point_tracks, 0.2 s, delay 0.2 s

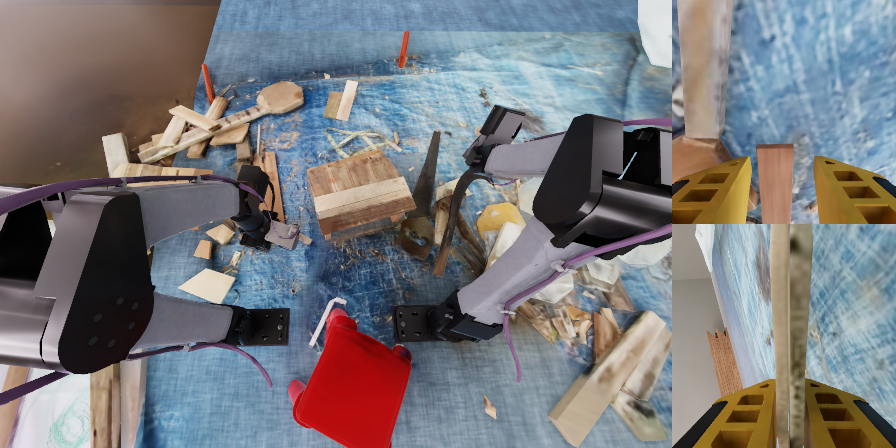R 459 -242 618, 63 -41 66, -36 61 71, 11. L -188 44 596, 3 40 92, -23 90 -38, 36. Camera 596, 1 -34 -94
0: (484.4, 149.3, 0.538)
1: (495.4, 137.7, 0.607)
2: (486.1, 147.0, 0.629)
10: (254.0, 222.4, 0.486)
11: (266.8, 248.6, 0.585)
12: (273.7, 230.4, 0.607)

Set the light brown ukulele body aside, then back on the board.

0: (484.3, 149.3, 0.538)
1: (493.7, 139.4, 0.611)
2: (487.7, 145.3, 0.625)
10: (256.7, 222.1, 0.493)
11: (268.1, 248.5, 0.592)
12: (275.2, 231.0, 0.614)
